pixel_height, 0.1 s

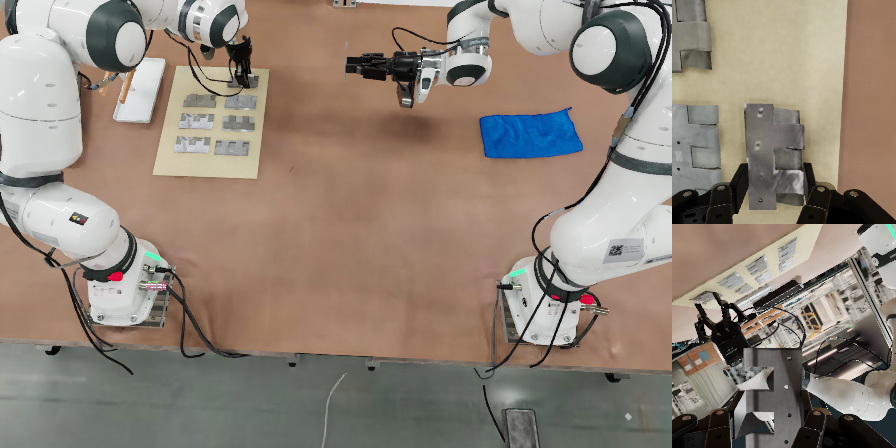R 49 850 791, -100 0 3, -3 -48 -87, 51. L -261 1046 911, 0 100 -1, 2 1 100, 51. Camera 1067, 2 93 37, 100 -2 0

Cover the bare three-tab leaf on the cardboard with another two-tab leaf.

R349066215500500499481 L247079021500500500485
